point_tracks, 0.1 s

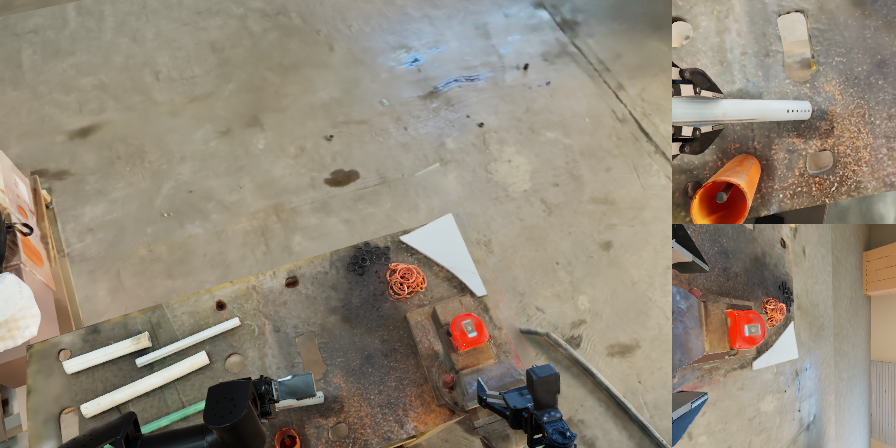R 334 296 1087, -18 -42 89, 98 -19 11, 107. L -146 403 1219, 13 40 91, 18 89 -42, 27. Camera 1337, 0 -49 -87
0: (533.1, 415.8, 0.980)
1: (472.9, 378.9, 1.080)
2: (532.6, 365.1, 1.094)
10: (256.4, 398.2, 1.110)
11: (272.0, 414.8, 1.209)
12: (269.4, 393.4, 1.228)

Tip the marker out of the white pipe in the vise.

10: (265.6, 392.9, 1.100)
11: (275.4, 407.6, 1.202)
12: (273.7, 391.7, 1.216)
